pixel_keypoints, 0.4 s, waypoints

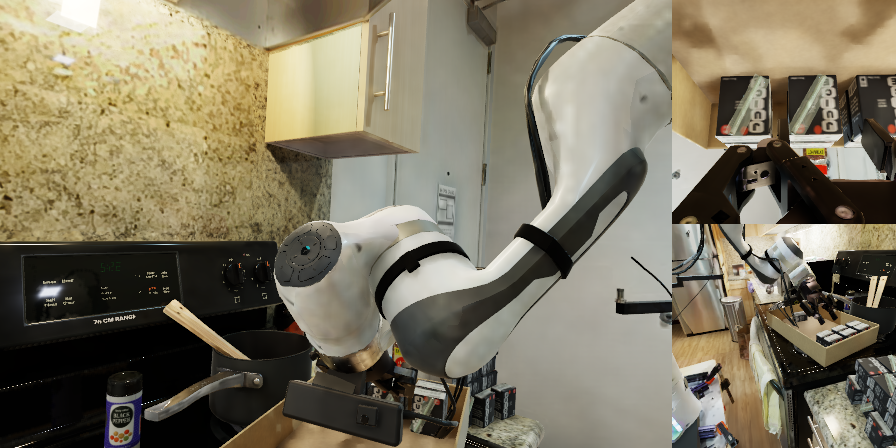R 64 249 615, 26 65 71, -92 -5 39, 57. Camera 325, 5 -100 0

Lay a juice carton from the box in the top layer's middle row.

R529726529568779527523764523
